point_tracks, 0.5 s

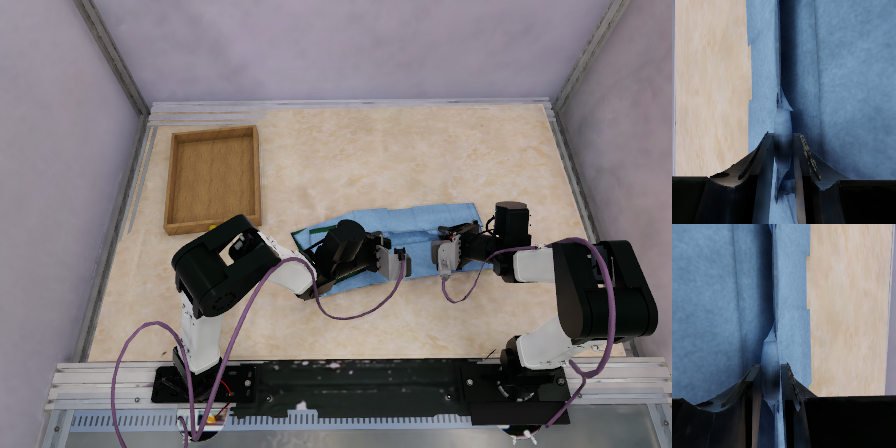R 239 22 1032, -73 -15 67, -8 -95 -30, 12. L 99 31 1031, 74 -24 63, 6 95 30, 12. Camera 949, -2 -50 -86
0: (491.8, 243.2, 0.952)
1: (441.3, 240.2, 1.037)
2: (441.2, 227.0, 1.027)
10: (340.9, 252.8, 0.956)
11: (379.8, 244.3, 1.036)
12: (379.4, 231.3, 1.027)

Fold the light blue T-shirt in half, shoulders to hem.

0: (491.8, 242.1, 0.952)
1: (441.3, 236.5, 1.035)
2: (441.2, 228.2, 1.029)
10: (341.0, 252.3, 0.955)
11: (379.9, 241.1, 1.033)
12: (379.6, 232.9, 1.027)
